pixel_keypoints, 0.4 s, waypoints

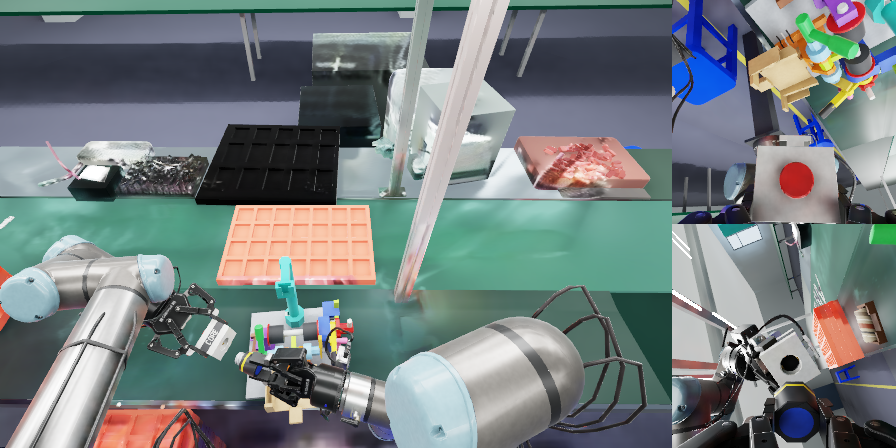R -150 269 680, -97 -23 12, -14 87 47, 37. L -239 225 706, 81 55 18, 42 -78 46, 61. Camera 974, 0 -68 -73

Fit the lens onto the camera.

R480738500419705513419717488 L323629501384660485372688511
